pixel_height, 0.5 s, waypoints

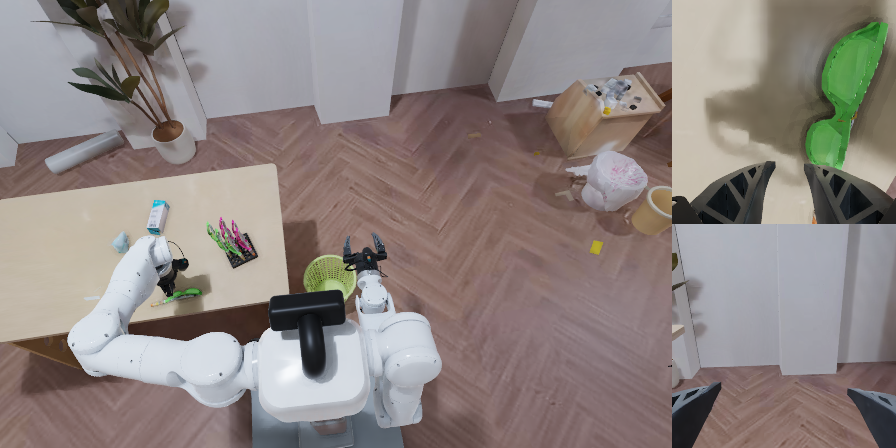R 65 1250 681, -13 13 98, 99 4 12, 85. L -590 1274 518, -16 99 2, 41 8 -91, 26. Camera 1326, -2 86 51, 100 2 0

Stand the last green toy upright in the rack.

L157297053478516533501
